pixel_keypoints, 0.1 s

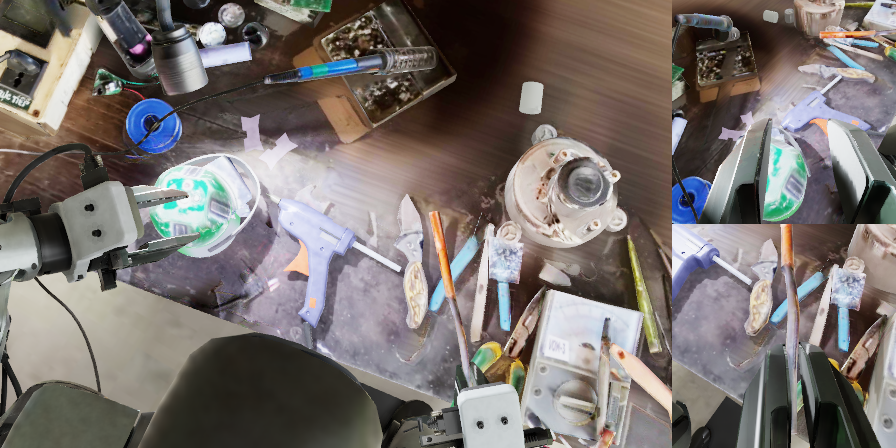R 124 142 918, -13 -71 69, 99 -17 2, 5. L -133 -5 846, 84 -18 51, 26 96 -10, 31. Camera 1017, 0 -15 -99

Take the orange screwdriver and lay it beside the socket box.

R668870498615717498635709498 L231519501370540504362462504
